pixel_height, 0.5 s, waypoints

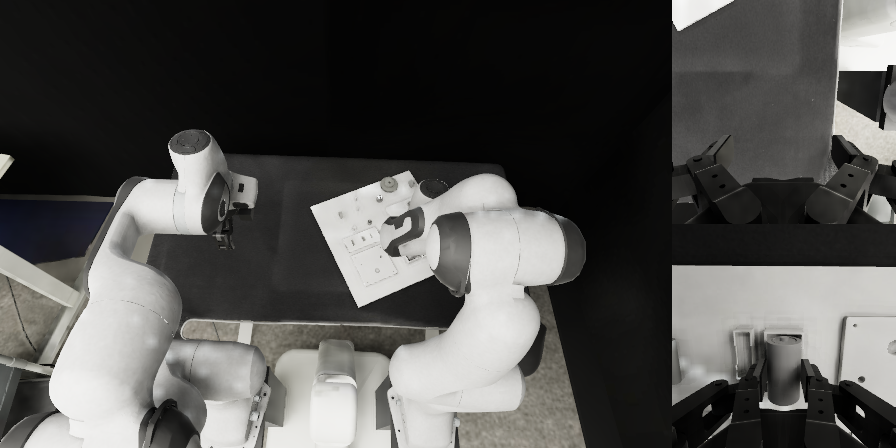R 239 1122 537, 0 100 0, -91 0 -41, 30. L -245 859 458, 0 100 1, -3 1 -100, 85. Camera 1177, 1 88 48, 100 -1 0

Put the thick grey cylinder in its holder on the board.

R410248042500501500470
